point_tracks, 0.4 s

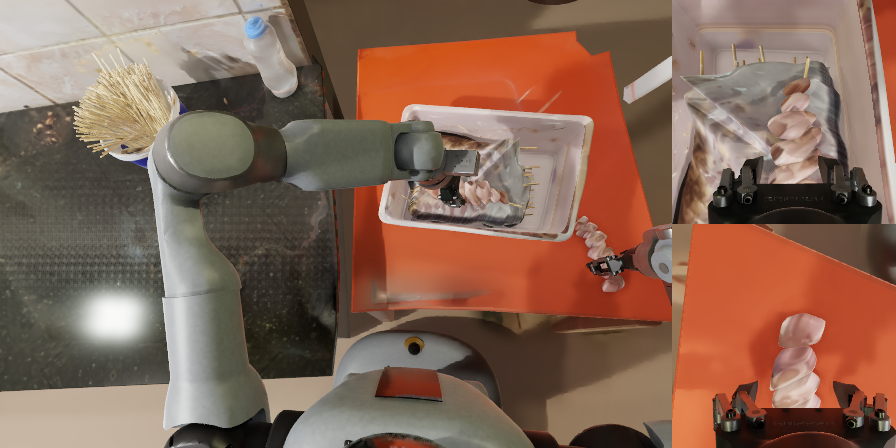R 610 83 997, 12 10 99, -94 33 8, 75. L 285 -77 965, 55 14 82, -15 99 -7, 56. Camera 973, -17 -26 -95
0: (634.8, 259.4, 0.879)
1: (626.3, 253.7, 0.993)
2: (584.8, 267.5, 1.001)
10: (447.6, 176.4, 0.866)
11: (463.9, 206.1, 0.963)
12: (468.5, 171.8, 0.968)

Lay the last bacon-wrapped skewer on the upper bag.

0: (634.8, 258.4, 0.879)
1: (622.1, 254.2, 0.995)
2: (589.2, 265.1, 1.001)
10: (447.2, 176.6, 0.867)
11: (463.7, 206.4, 0.963)
12: (468.1, 172.0, 0.968)
